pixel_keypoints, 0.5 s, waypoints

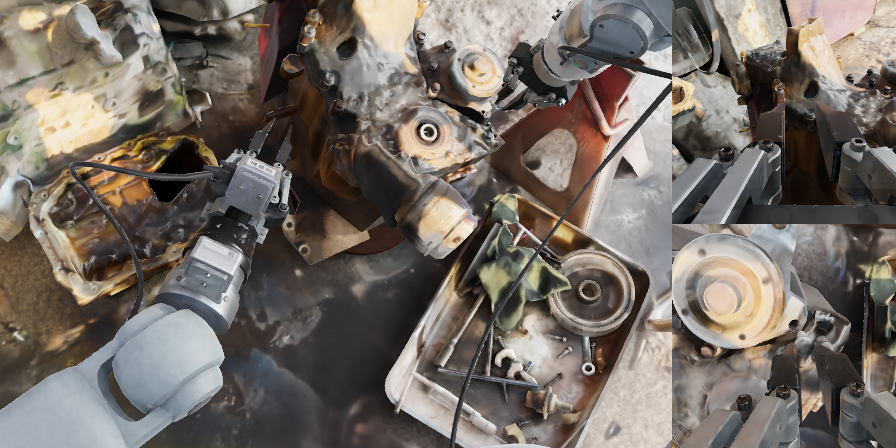R 227 -165 976, -25 20 95, 78 62 8, 13. L -64 -106 810, 29 -79 54, 90 41 11, 20. Camera 1195, 0 -40 -92

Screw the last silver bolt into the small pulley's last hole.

R701281529652325526663338525 L405483500462372500426348500
